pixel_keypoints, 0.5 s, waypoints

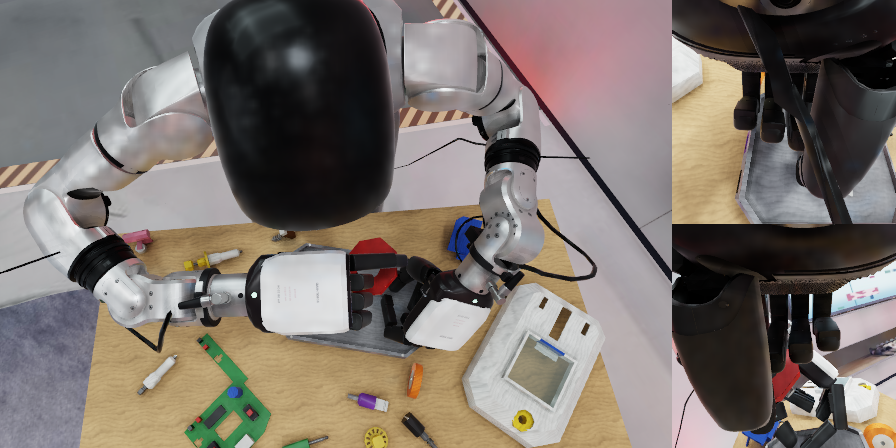R 40 57 536, 52 -9 85, 83 -15 -53, 75, tips 9 64 197, -10 196 196, -14 78 131, -32 80 122, -51 87 115. L 88 112 648, -64 -29 72, 40 -92 -2, 6, tips -58 -106 196, -68 -153 184, -50 -79 119, -66 -79 108, -83 -84 96. Camera 895, 0 -40 -92

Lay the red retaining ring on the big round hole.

R483600591488574569532552624t500500500i500500500r500500500 L619659500557596500552614500t500500500
